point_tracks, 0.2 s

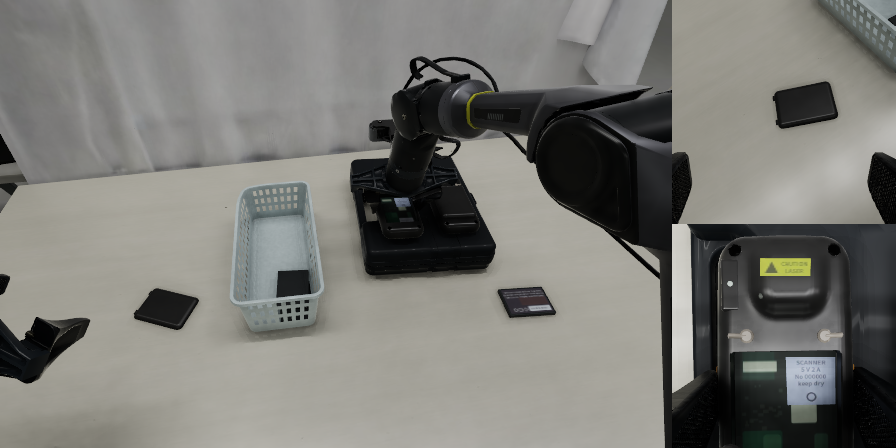R 102 -36 671, -2 47 88, 100 -6 5, 69. L -314 86 410, 14 2 99, 90 41 -14, 99. Camera 516, 0 -73 -69
0: (408.8, 159.5, 0.565)
1: (370.2, 204.6, 0.669)
2: (422.0, 201.4, 0.673)
10: (-112.2, 337.6, 0.291)
11: (80.6, 332.4, 0.401)
12: (-10.2, 282.4, 0.418)

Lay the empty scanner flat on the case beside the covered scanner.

0: (407.1, 156.5, 0.567)
1: (371.5, 199.0, 0.673)
2: (415.9, 196.8, 0.677)
10: (-112.1, 337.6, 0.291)
11: (81.2, 332.5, 0.401)
12: (-10.6, 282.2, 0.418)
